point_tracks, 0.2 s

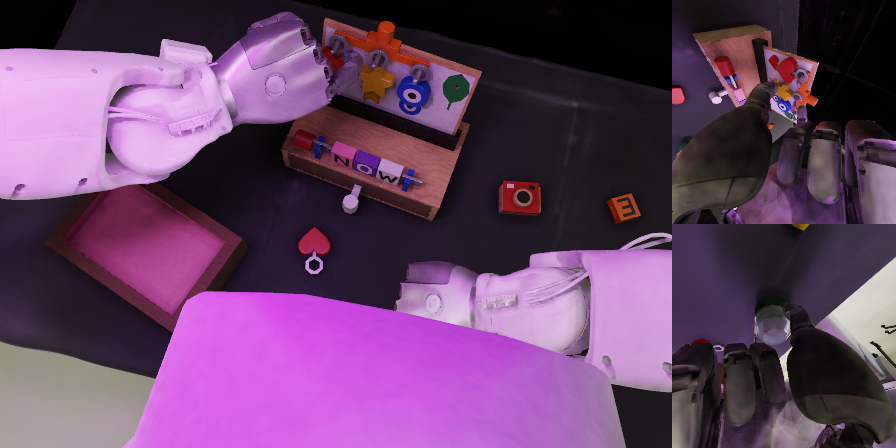R 103 133 737, 1 27 96, 89 43 -13, 52, tips -54 -65 201, -52 -129 200, -26 -77 97, -6 -78 92, 12 -86 82. L -16 -179 665, 28 -46 85, 81 -36 -46, 47, tips -51 69 197, -49 128 197, -27 81 94, -5 83 90, 13 89 80. Camera 794, 0 -28 -96
0: (432.3, 318.8, 0.621)
1: (392.2, 316.5, 0.742)
2: (444.6, 342.4, 0.732)
3: (-0.054, -0.065, 0.201)
4: (-0.052, -0.129, 0.200)
5: (-0.026, -0.077, 0.097)
6: (-0.006, -0.078, 0.092)
7: (0.012, -0.086, 0.082)
10: (285.3, 95.0, 0.564)
11: (346.6, 52.0, 0.650)
12: (299.1, 80.5, 0.681)
13: (-0.051, 0.069, 0.197)
14: (-0.049, 0.128, 0.197)
15: (-0.027, 0.081, 0.094)
16: (-0.005, 0.083, 0.090)
17: (0.013, 0.089, 0.080)

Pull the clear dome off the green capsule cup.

0: (435.4, 316.5, 0.602)
1: (409.6, 322.2, 0.720)
2: (431.3, 332.9, 0.716)
10: (282.1, 78.6, 0.536)
11: (347.1, 35.2, 0.622)
12: (296.4, 66.6, 0.653)
14: (-0.049, 0.127, 0.197)
